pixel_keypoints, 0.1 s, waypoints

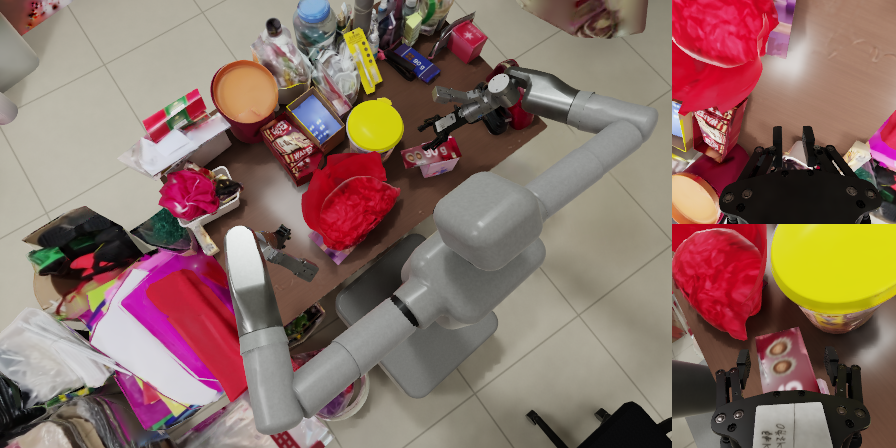R 267 -261 1411, -76 39 52, -7 -85 53, 69. L -135 45 1214, 19 0 98, -53 84 11, 19. Camera 1467, 0 -28 -96

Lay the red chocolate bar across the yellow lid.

R624350498594403509586361500 L433529500445533500452518501
